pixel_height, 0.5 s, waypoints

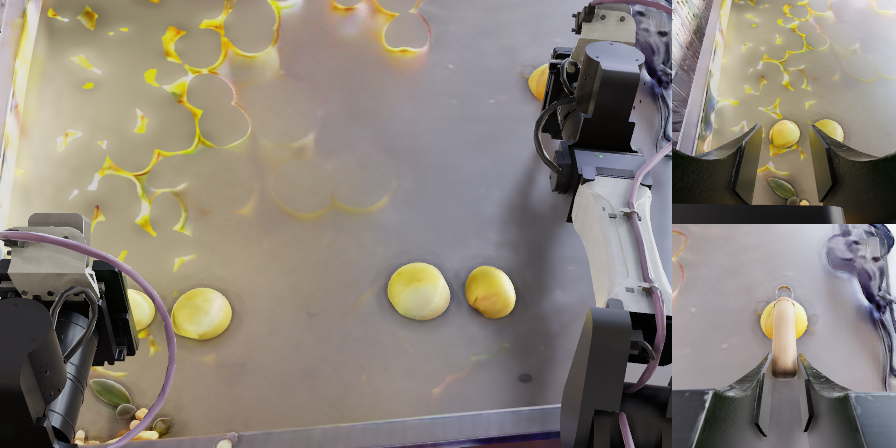R 292 793 745, 10 33 94, 99 0 -11, 23. L -211 703 421, 0 22 98, 100 0 0, 47. Camera 852, 1 82 57, 100 -2 0

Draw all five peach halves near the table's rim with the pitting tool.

R572080088502500500477 L092283149500500500501
